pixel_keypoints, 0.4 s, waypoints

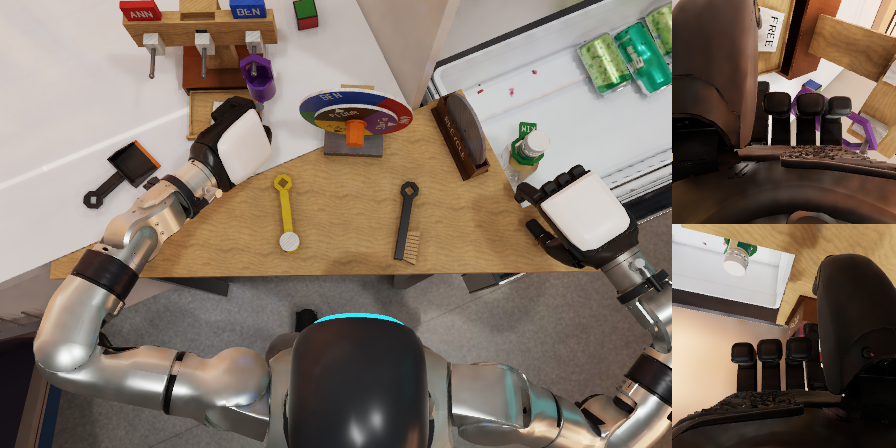R 283 -17 817, -57 -1 82, -48 -80 -35, 34, tips -65 76 186, -70 127 192, -56 85 122, -74 95 116, -93 101 109. L -162 -139 864, -13 -37 92, -94 33 0, 52, tips -25 -59 199, -26 -132 205, -29 -83 134, -49 -87 131, -70 -93 128. Camera 878, 0 -18 -98

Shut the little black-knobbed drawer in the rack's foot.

R768482501697506502683458500t500501500i500500500 L402400489379400493423354490t500501500i500499500
